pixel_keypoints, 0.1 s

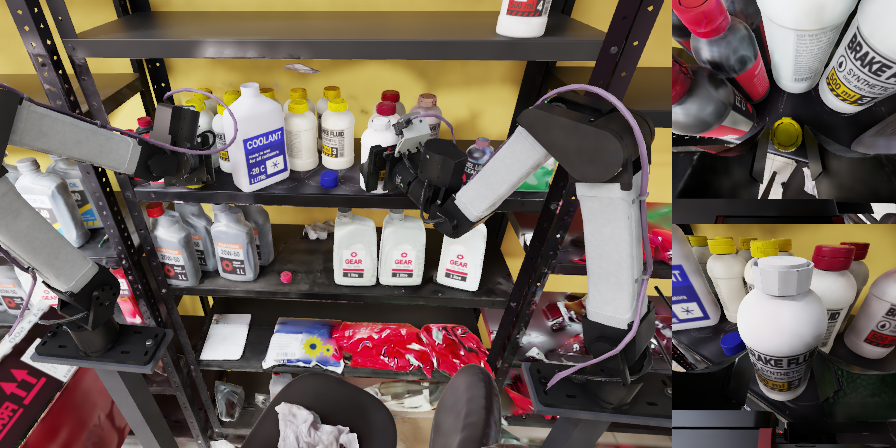R 92 -131 862, -44 -61 66, 90 -27 35, 74. L -316 -109 895, -17 -20 96, 98 -9 16, 47. Camera 460, -1 -81 -59

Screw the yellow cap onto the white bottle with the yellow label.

R575443484532394485554387470 L344428439365418443354419452
